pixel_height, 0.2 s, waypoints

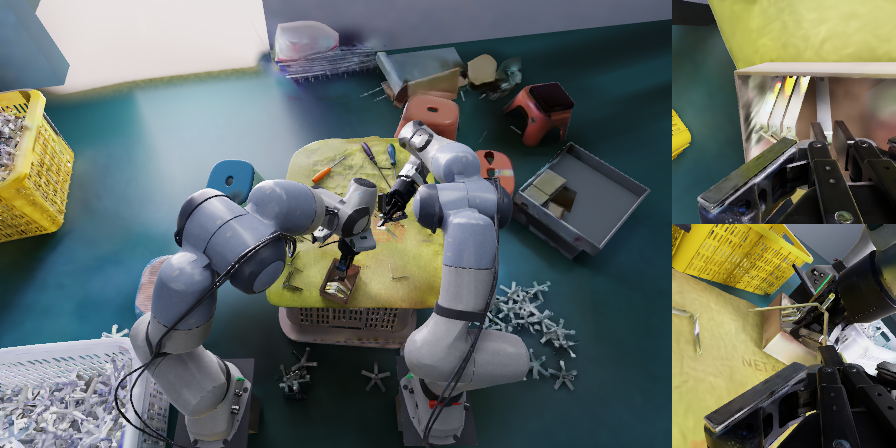R 146 1070 658, -55 20 -81, -69 -65 31, 2. L 21 1144 509, -17 90 -39, 36 43 83, 14. Camera 1188, 0 85 52, 100 0 0

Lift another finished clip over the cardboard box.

R381224118500500500498 L342274046500500500499
